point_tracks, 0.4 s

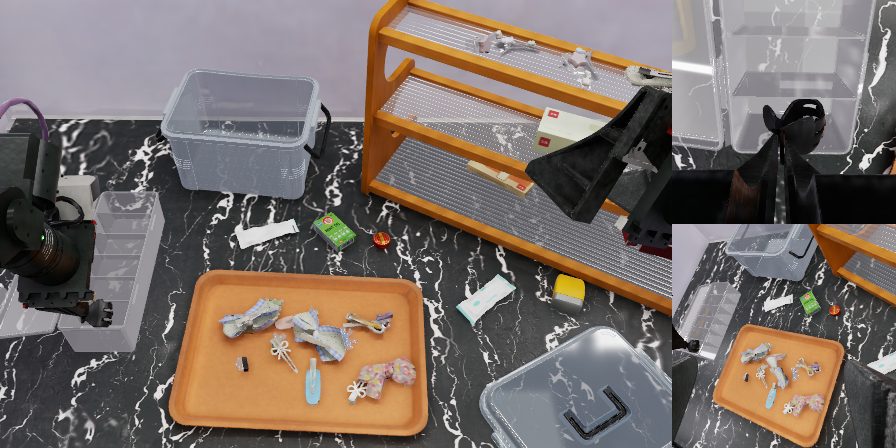R 202 -40 528, -42 -53 74, 82 11 56, 92. L -307 99 769, 0 28 96, 100 -2 1, 3. Camera 734, 0 -65 -76
0: (701.1, 257.1, 0.439)
1: (535.2, 164.1, 0.496)
2: (617.6, 185.3, 0.559)
10: (38.1, 287.6, 0.654)
11: (91.8, 305.8, 0.769)
12: (73.0, 306.1, 0.769)

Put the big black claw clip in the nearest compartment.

0: (701.1, 257.2, 0.440)
1: (535.2, 164.1, 0.496)
2: (617.6, 185.3, 0.559)
10: (32.0, 302.2, 0.642)
11: (87.5, 307.5, 0.760)
12: (70.8, 307.7, 0.760)
